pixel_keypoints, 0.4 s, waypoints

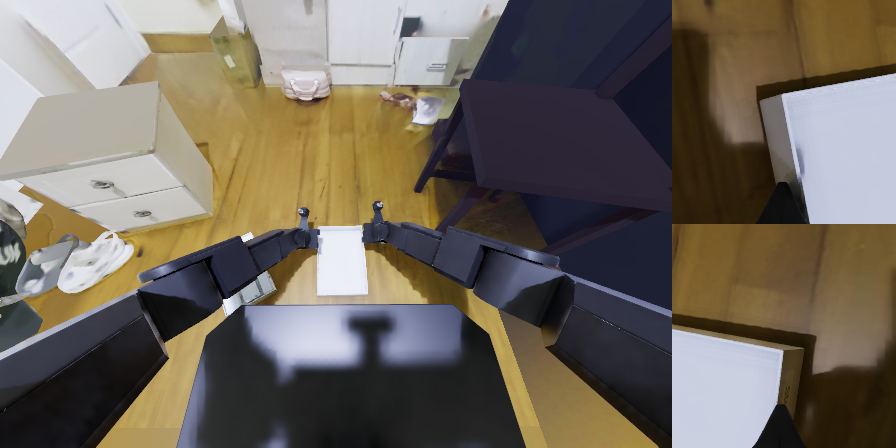R 107 35 799, -40 7 92, 92 2 40, 0. L -76 57 802, 38 8 92, 92 -2 -38, 0. Base. Camera 761, 0 -50 -86

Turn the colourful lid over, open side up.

R548516500527518500532518500 L462522498482523498478523498 B500500500
